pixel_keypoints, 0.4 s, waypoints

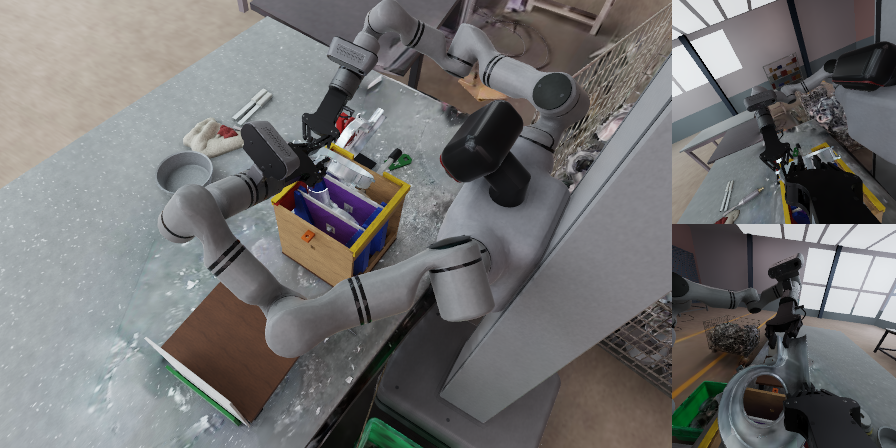R -58 -162 968, -49 87 -3, -86 -48 16, 4. L -35 -128 872, 55 -37 75, 63 77 -8, 25. Camera 1090, 0 -56 -83

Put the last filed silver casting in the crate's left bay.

R500314500477390501469384500 L443427503490414503476387503
